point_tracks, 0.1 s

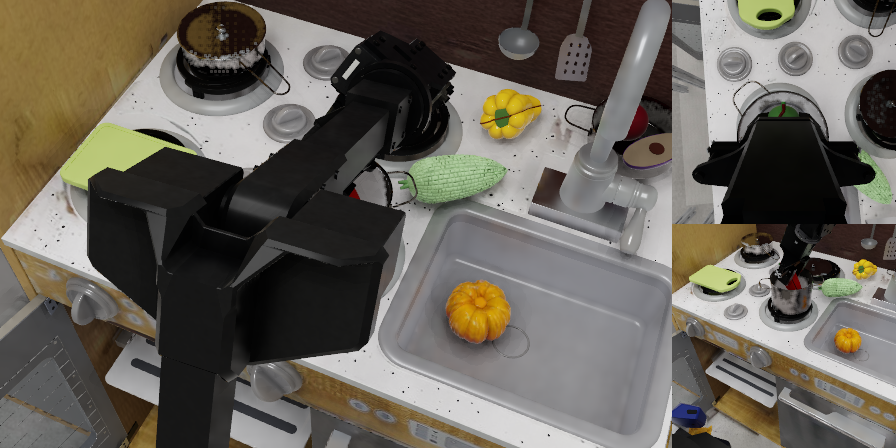R -3 -33 672, -35 38 85, 49 -70 52, 28. Camera 672, 0 -60 -80
0: (394.5, 107.6, 0.570)
1: (317.9, 203.0, 0.660)
2: (347.1, 162.7, 0.685)

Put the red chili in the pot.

0: (393.8, 109.6, 0.575)
1: (326.2, 193.6, 0.671)
2: (338.5, 177.2, 0.682)
